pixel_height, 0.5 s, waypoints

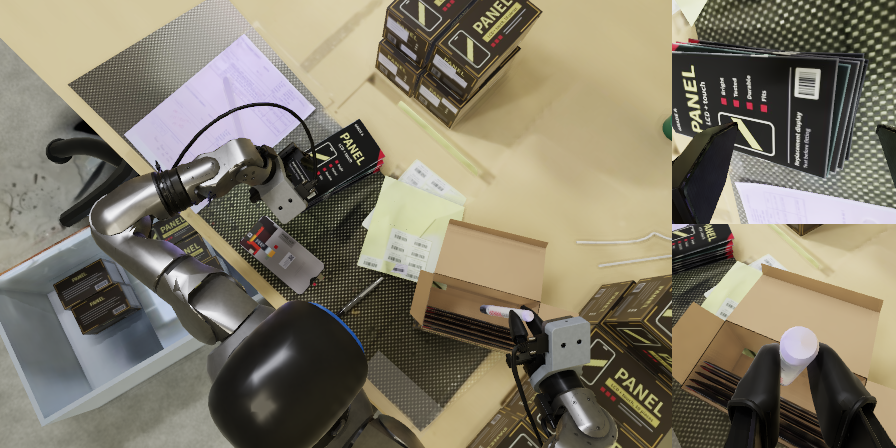R 255 716 17, -21 55 81, 98 9 19, 14. L -70 842 245, 42 90 8, -77 40 -50, 77. Camera 916, 0 98 20, 100 0 0

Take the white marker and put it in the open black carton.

R507311146499501496486 L296182074500500500501
